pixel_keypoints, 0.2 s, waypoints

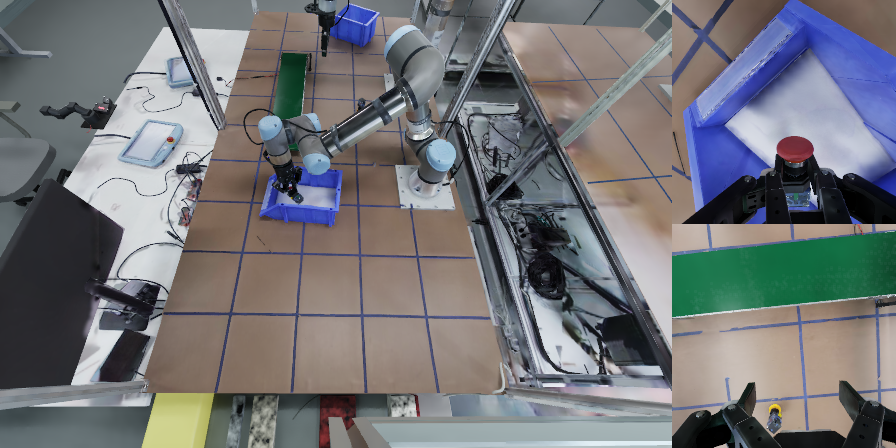R -53 -830 1281, -9 47 88, 7 -88 48, 87. L -182 -134 1099, 9 58 81, 71 -61 35, 30. Camera 1019, 4 -48 -88

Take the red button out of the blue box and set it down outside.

L447411480457443477453447486
